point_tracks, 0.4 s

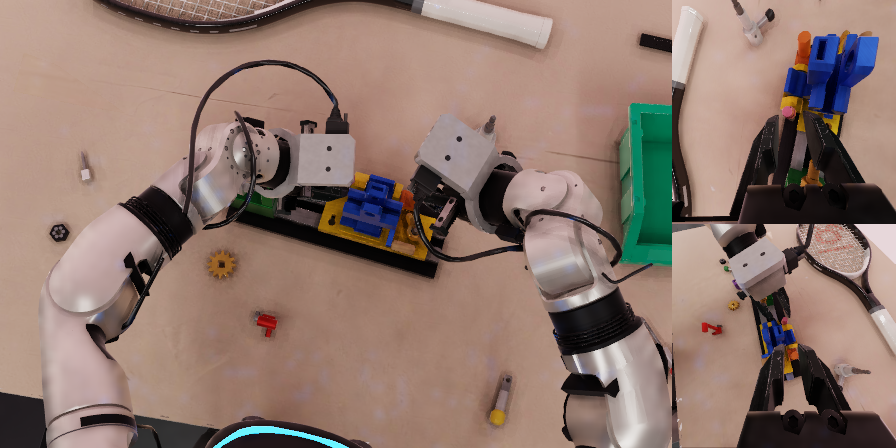R 85 -41 830, -60 -17 78, 52 -82 22, 15. L 7 -50 920, 67 10 74, -5 99 -9, 26. Camera 936, 0 -28 -96
0: (514.6, 200.5, 0.736)
1: (412.8, 196.5, 0.826)
2: (430.2, 168.1, 0.833)
10: (262.3, 161.3, 0.831)
11: (340.9, 198.9, 0.918)
12: (343.0, 157.9, 0.922)

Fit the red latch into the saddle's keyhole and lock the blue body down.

0: (514.7, 200.8, 0.736)
1: (413.1, 196.1, 0.826)
2: (430.0, 168.8, 0.833)
10: (228.4, 161.9, 0.801)
11: (314.7, 201.7, 0.886)
12: (317.9, 158.9, 0.890)
